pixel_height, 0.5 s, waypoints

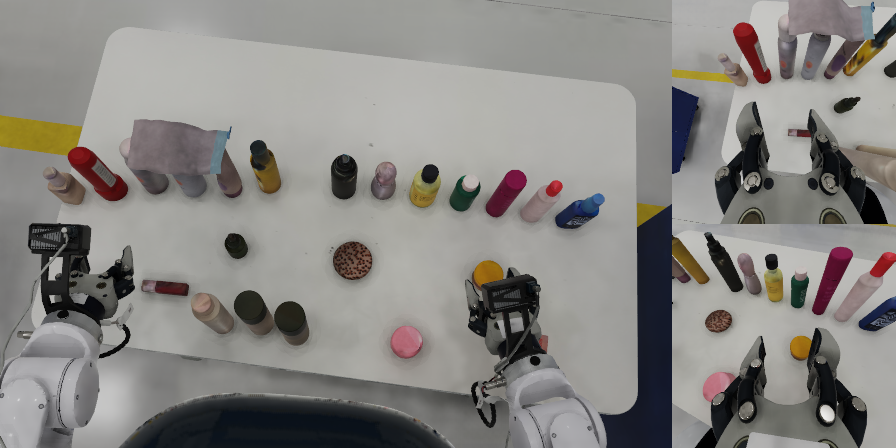R 229 952 208, -20 41 89, 98 1 22, 57. L -326 895 241, 3 56 83, 100 0 -3, 57. Camera 1067, 0 95 30, 100 0 0

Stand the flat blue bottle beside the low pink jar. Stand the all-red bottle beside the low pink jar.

R588231094500544499501 L077176166496479501501
